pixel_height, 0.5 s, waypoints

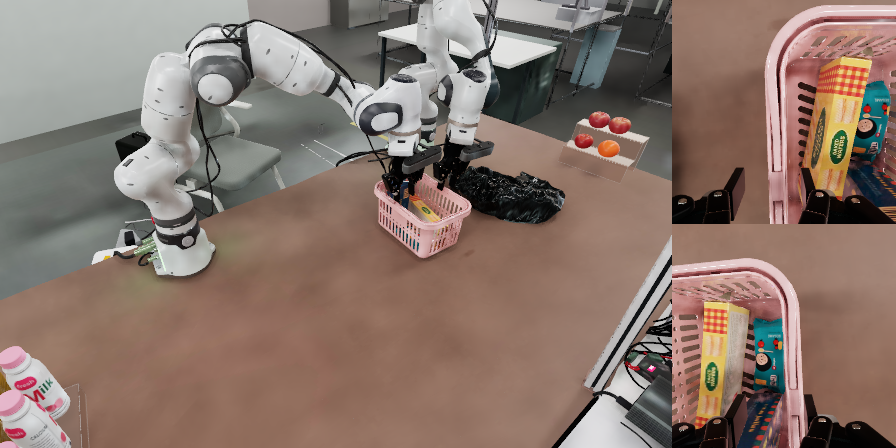R 202 696 1072, 11 99 4, -86 11 -51, 50. L 355 726 1174, -7 100 -3, -85 -8 -52, 49. Camera 886, 0 60 80, 100 0 0

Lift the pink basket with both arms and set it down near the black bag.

R400175258501498505500 L453160250499500500501
